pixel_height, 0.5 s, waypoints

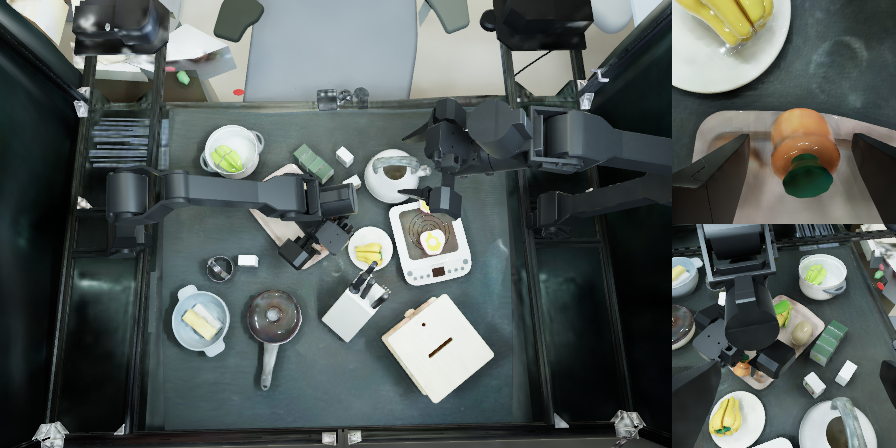R 119 700 248, -78 62 8, 11 1 99, 86. L -20 968 169, 26 94 -22, -67 1 -75, 56. Camera 1000, 0 98 21, 100 0 0

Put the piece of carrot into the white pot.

R407166300 L327241028500500500499
